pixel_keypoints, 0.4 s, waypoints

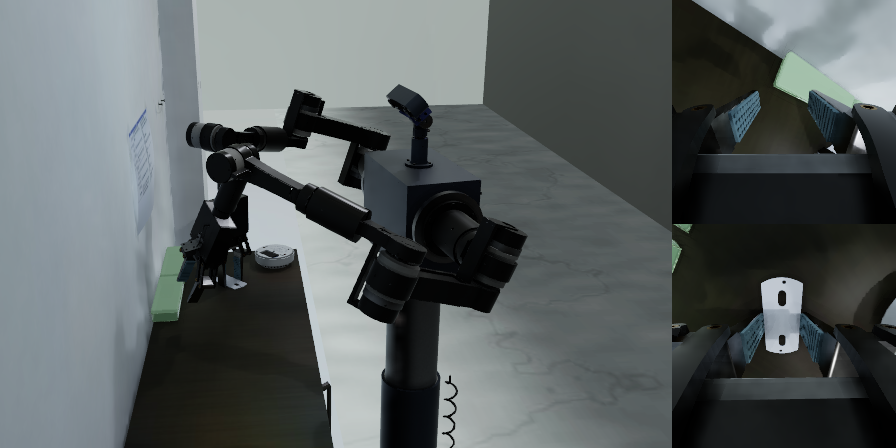R -258 131 1911, -2 94 35, 67 -25 70, 42. L -322 139 1704, -41 78 48, -46 -63 63, 57. Base. Head 0 40. Camera 793, 0 -94 -34

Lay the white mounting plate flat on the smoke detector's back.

R391477488384550490401542487 L372532500347576501360615499 B500500500 E500500
